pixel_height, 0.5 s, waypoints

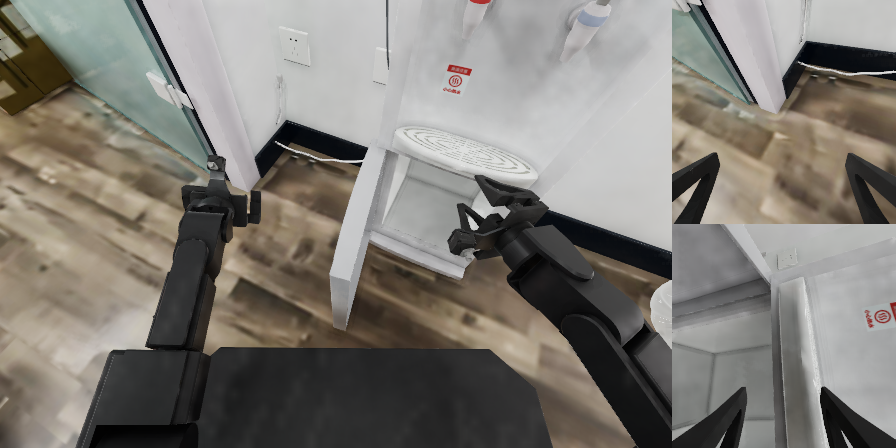R 218 393 287, -32 18 93, 19 -95 25, 57. L -234 521 387, -9 54 84, 99 15 0, 99. Base. Camera 827, -1 86 51, 100 1 0

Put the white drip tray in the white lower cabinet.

R479190438504499492501 B500499499
